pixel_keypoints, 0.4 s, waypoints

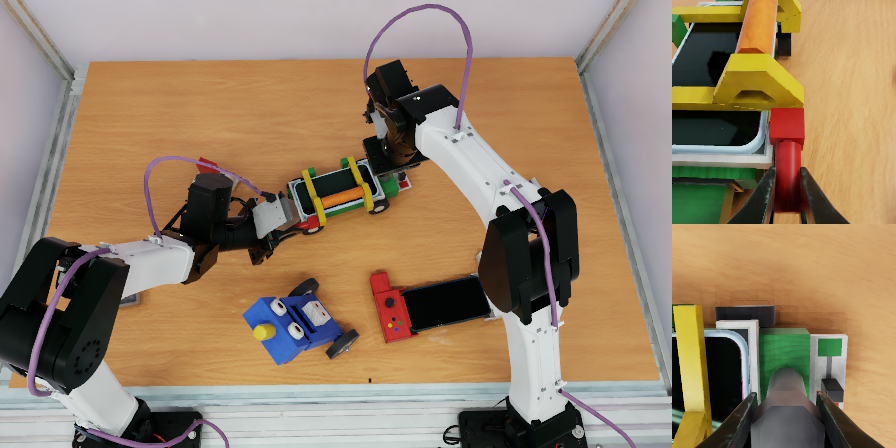R 95 -111 895, -9 16 98, 94 -30 14, 30. L -74 7 877, 80 -7 60, 34 88 -34, 12. Camera 863, 1 -40 -92

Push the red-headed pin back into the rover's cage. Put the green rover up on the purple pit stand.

R566379500543414501561407499 L399512503461511503458497499
